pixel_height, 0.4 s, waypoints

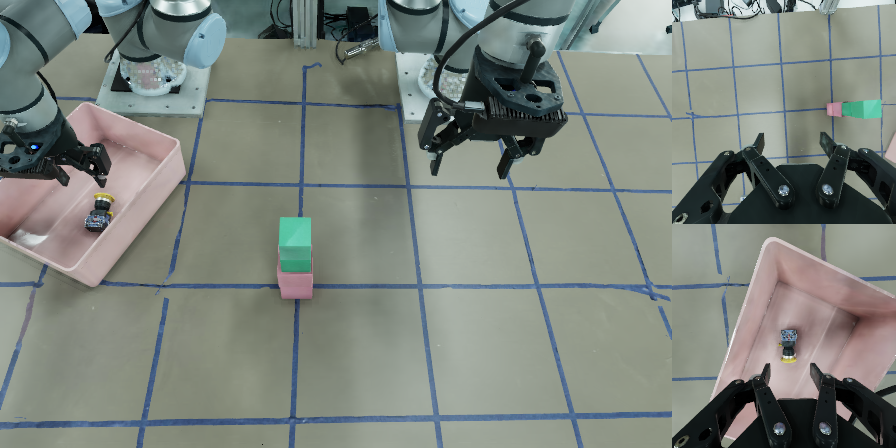R -428 688 468, 0 100 0, -100 0 0, 65. L 203 460 346, 1 98 -20, -100 1 3, 87. Camera 797, 5 87 50, 100 -6 0

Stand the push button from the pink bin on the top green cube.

R101204030500501500494 L467174337500500500501
